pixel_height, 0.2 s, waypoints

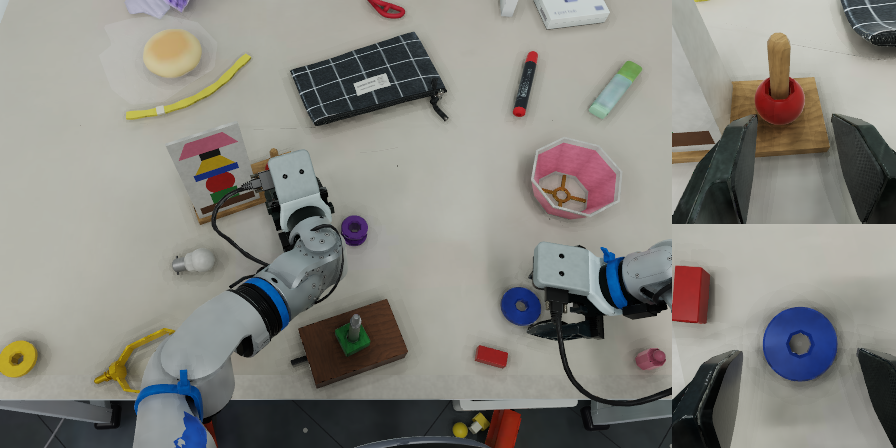R 248 637 202, -50 86 9, 18 0 98, 69. L -65 630 374, -29 44 85, 95 0 33, 41. Camera 671, 0 90 44, 100 0 0

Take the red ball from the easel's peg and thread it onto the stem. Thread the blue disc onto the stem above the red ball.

R523306014500501499501 L281174034499498500499
